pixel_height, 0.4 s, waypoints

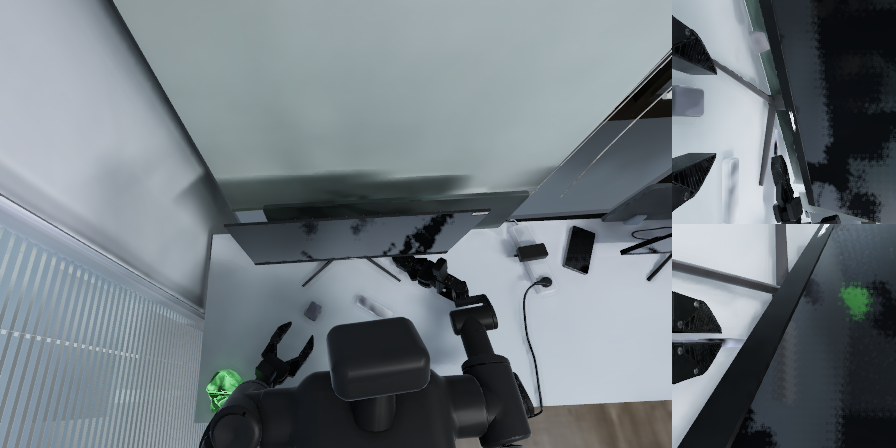R 204 1226 440, -74 31 60, 63 0 78, 9. L -110 1125 169, 49 27 83, 86 0 -51, 72. Camera 1251, -1 91 42, 100 1 0

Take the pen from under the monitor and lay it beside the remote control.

R415270052500500500491 L301331126500500500501
